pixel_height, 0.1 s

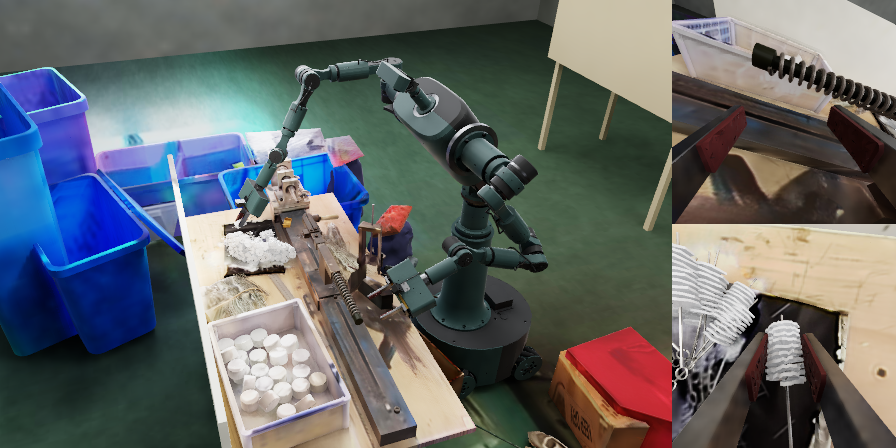R -351 1217 1795, -50 83 -24, -43 0 90, 24. L 118 1127 1239, -88 37 -31, -42 -29 86, 63. Camera 1268, 0 56 83, 100 0 0

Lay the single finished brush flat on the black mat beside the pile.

R240222047500500501489 L378306141500500500499
